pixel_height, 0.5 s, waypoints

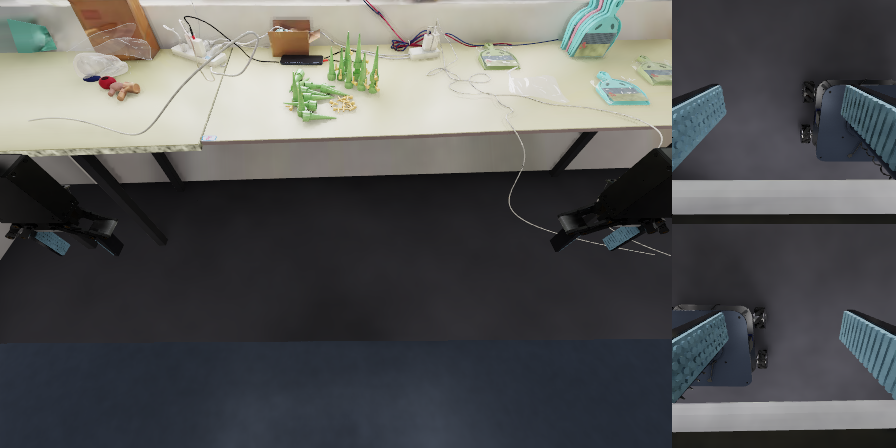R 430 442 260, -1 100 1, 100 1 3, 84. L -431 452 256, -1 100 -1, 100 1 0, 84. Base. Head 0 56. Camera 543, 0 82 57, 100 0 0

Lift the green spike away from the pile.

R581246101 L093251091500500500500 B525500500
